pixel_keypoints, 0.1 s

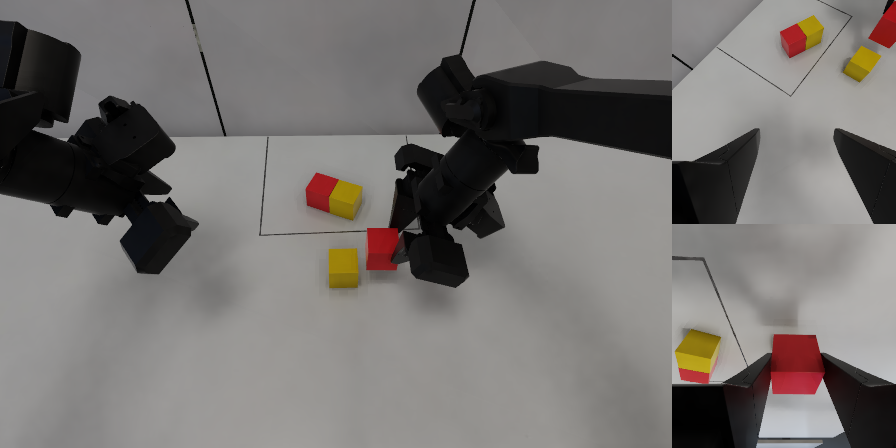R 77 23 561, -42 56 71, 2 79 -61, 36. L -188 -20 508, 40 17 90, 63 66 -41, 61. Camera 538, -1 -62 -79

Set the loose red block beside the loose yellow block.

R613447513557522493559541532 L244434500358511498323440502
